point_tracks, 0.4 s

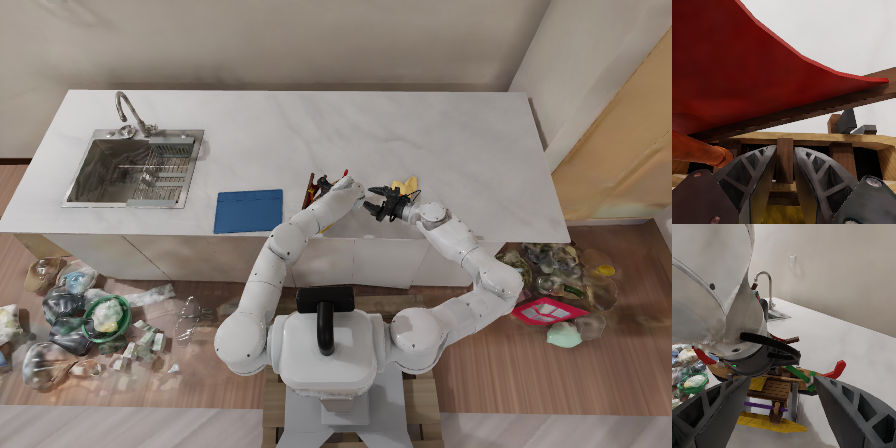R 108 -100 1330, -83 -35 44, 52 -76 39, 49. L -60 -95 1471, -42 2 90, 69 -65 34, 12. Camera 1351, -2 -48 -88
0: (396.8, 206.8, 1.277)
1: (361.5, 202.9, 1.317)
2: (371.1, 188.8, 1.344)
10: (333.6, 197.2, 1.362)
11: (323.6, 197.3, 1.476)
12: (317.9, 202.4, 1.465)

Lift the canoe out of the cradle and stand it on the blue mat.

0: (396.8, 206.8, 1.277)
1: (361.5, 203.0, 1.317)
2: (371.1, 188.8, 1.344)
10: (333.3, 190.9, 1.328)
11: (321.9, 192.4, 1.440)
12: (318.3, 195.6, 1.433)
